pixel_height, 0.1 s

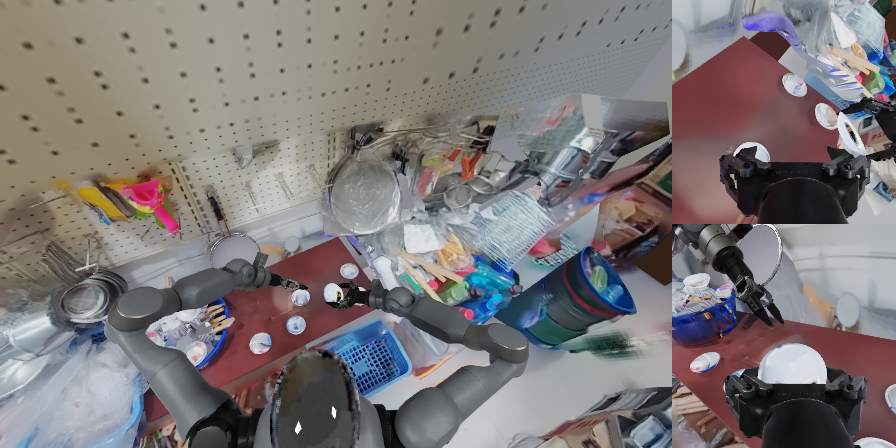R 3 1105 590, -83 44 33, 43 14 89, 94. L -129 1102 628, 65 71 26, 71 -46 -53, 101. Camera 1245, 1 75 66, 100 -2 0

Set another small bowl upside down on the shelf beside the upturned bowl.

R334288182504501531482 L299281185490494469501
